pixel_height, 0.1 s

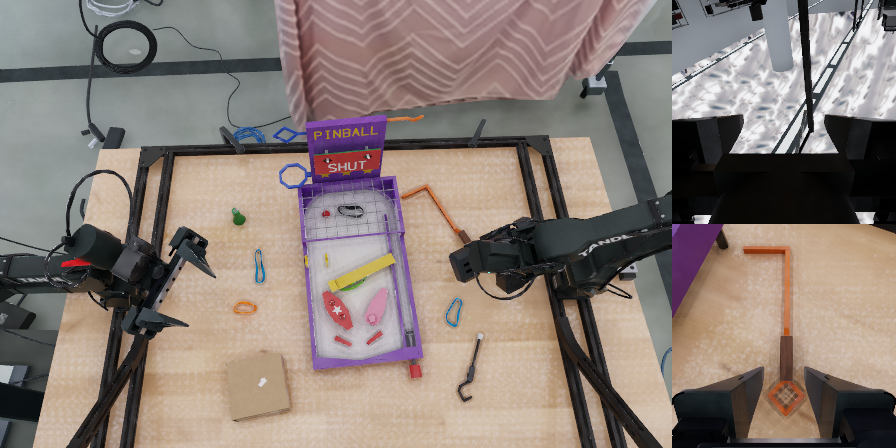R 278 943 404, -28 81 52, 89 1 46, 37. L -232 734 222, 83 -29 -47, 45 -15 88, 80. Camera 997, -2 90 43, 100 2 0

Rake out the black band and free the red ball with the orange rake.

R474243049501499499499
